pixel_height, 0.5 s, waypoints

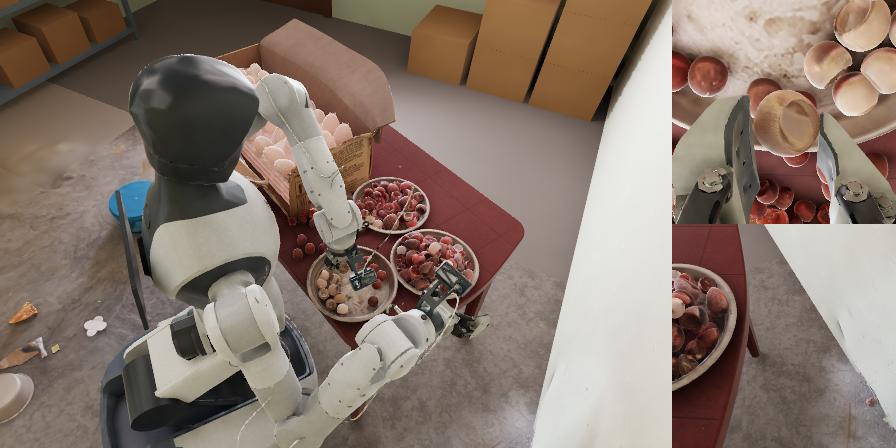R 279 836 518, 76 27 59, 60 3 -80, 126. L 20 1031 746, 6 99 15, -89 12 -44, 28. Camera 1123, 0 75 66, 100 0 0

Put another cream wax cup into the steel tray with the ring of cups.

L353294044481463504513
